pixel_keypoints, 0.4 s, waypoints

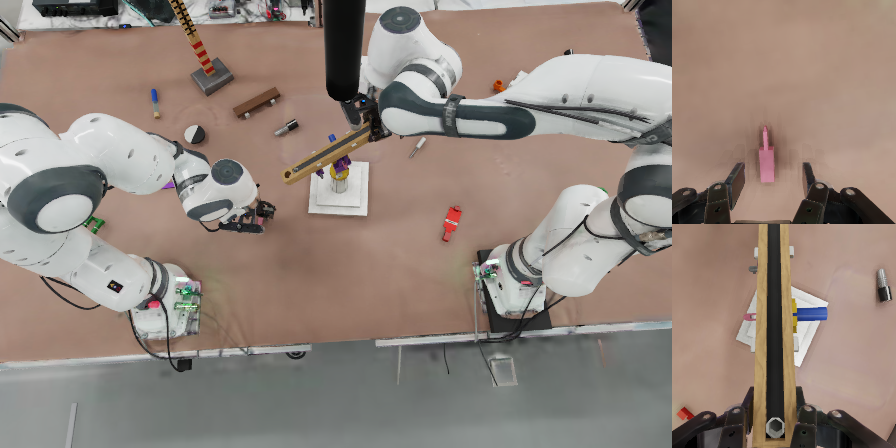R 88 -239 962, -5 30 95, -38 -89 26, 34. L -253 -24 1196, 0 28 96, -100 -9 3, 53. Camera 1164, 0 -29 -96

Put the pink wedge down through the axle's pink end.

R541319500535367505533357495 L417470510415488509435490509
